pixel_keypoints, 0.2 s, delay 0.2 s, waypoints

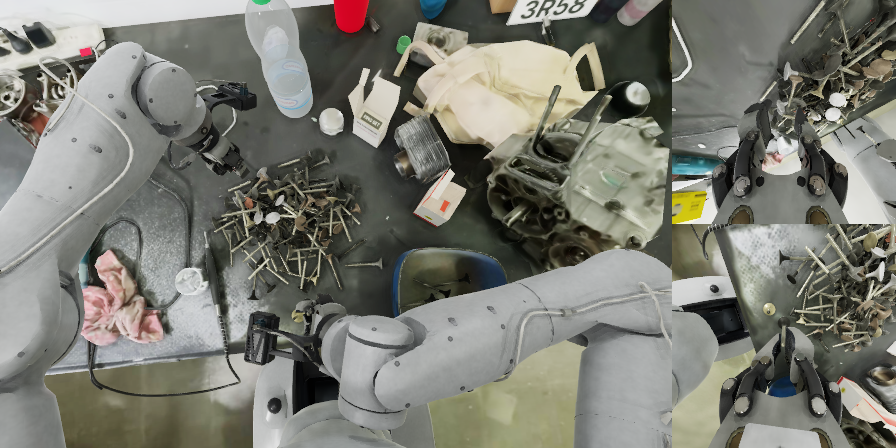R -48 158 611, -39 -1 92, 11 -99 4, 5. L -197 -110 684, 20 29 94, 84 44 -32, 28. Camera 755, -1 -17 -99

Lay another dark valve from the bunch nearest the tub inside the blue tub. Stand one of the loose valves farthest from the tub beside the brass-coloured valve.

R503681560481666551481650553 L373373516409427518396410514
